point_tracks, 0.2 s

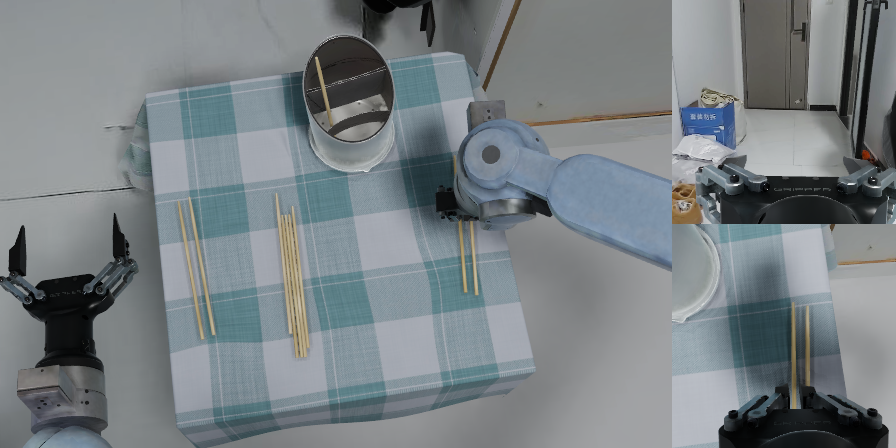R 170 -10 1175, -1 18 98, 100 -3 1, 12. L -305 -6 982, -15 -87 47, 99 -14 5, 103. Camera 1129, 0 -32 -95
0: (475.0, 198.5, 1.057)
1: (448.6, 217.3, 1.175)
2: (471.9, 216.6, 1.175)
10: (69.1, 315.7, 0.926)
11: (122.9, 211.6, 0.985)
12: (15.0, 226.6, 0.979)

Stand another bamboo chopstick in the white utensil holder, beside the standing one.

0: (457.0, 194.4, 1.037)
1: (432.0, 214.0, 1.155)
2: (455.5, 213.1, 1.156)
10: (69.4, 315.7, 0.926)
11: (123.3, 211.6, 0.985)
12: (15.1, 226.7, 0.979)
